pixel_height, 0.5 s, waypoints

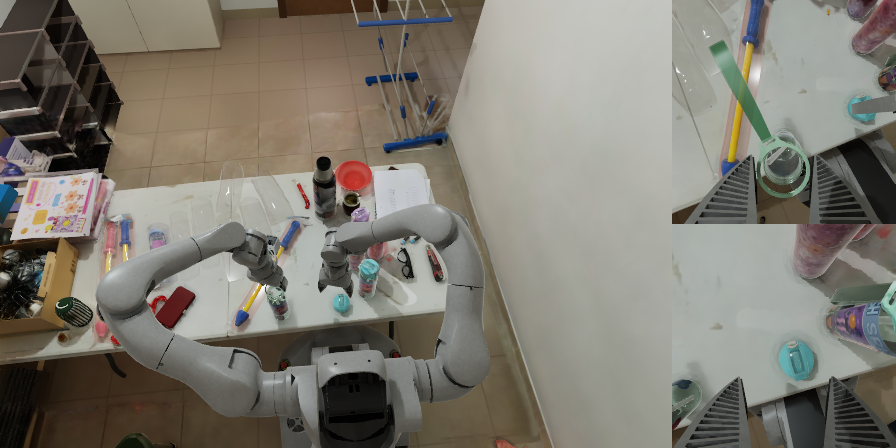R -11 1345 572, -1 100 -1, 98 1 -19, 94. L -210 1234 548, 4 99 13, 96 0 -26, 63. Camera 1472, -1 84 54, 100 1 0

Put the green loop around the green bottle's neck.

R336292127500500500502 L274286231500500500496
